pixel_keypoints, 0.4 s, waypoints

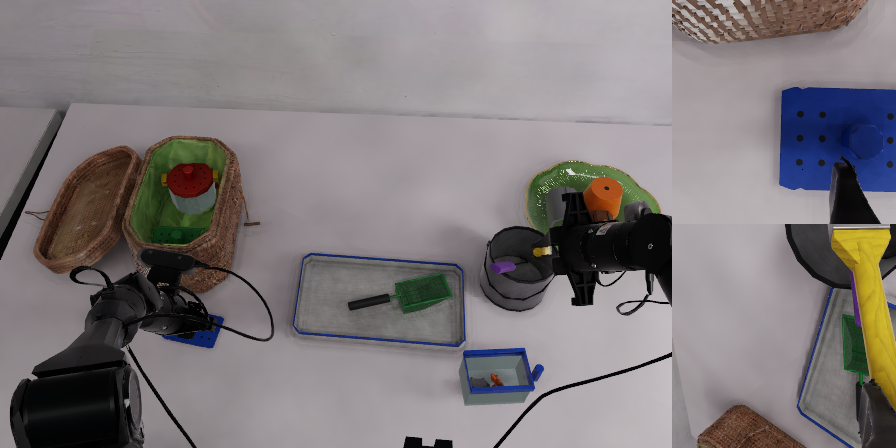R 287 38 895, -30 7 95, 7 100 -5, 12. L -240 152 1025, 10 25 96, 97 17 -14, 35. Camera 957, 0 -62 -78

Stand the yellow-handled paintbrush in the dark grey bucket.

R753560559696554551697574551 L321629500366648500332638500
